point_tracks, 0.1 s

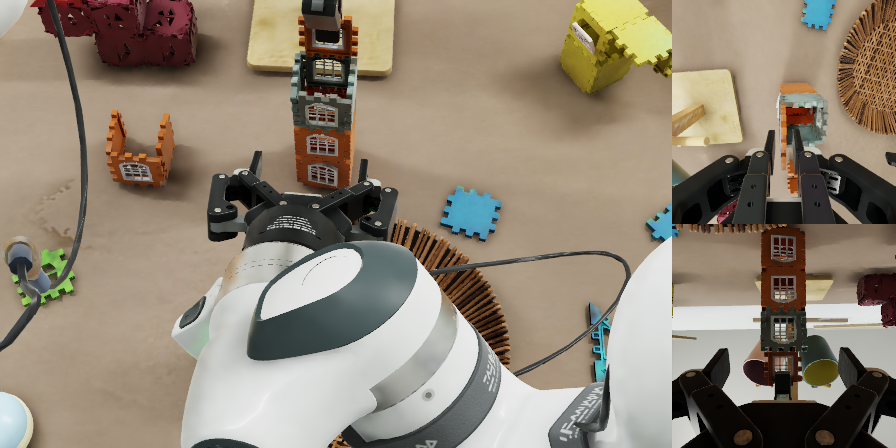R -21 -52 852, 9 -58 81, -99 -9 5, 87. L -7 -180 883, 0 53 85, -13 84 -52, 19. Camera 867, 0 -51 -86
0: (293.9, 247.0, 0.755)
1: (373.8, 168.4, 0.849)
2: (249.5, 157.8, 0.854)
10: (327.8, -85.3, 0.781)
11: (325.4, 38.0, 0.873)
12: (331.2, 5.3, 0.894)

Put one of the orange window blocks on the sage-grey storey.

0: (288.1, 244.7, 0.761)
1: (370.2, 167.7, 0.854)
2: (246.6, 156.5, 0.861)
10: (327.7, -85.4, 0.781)
11: (325.4, 38.1, 0.873)
12: (331.2, 5.0, 0.894)
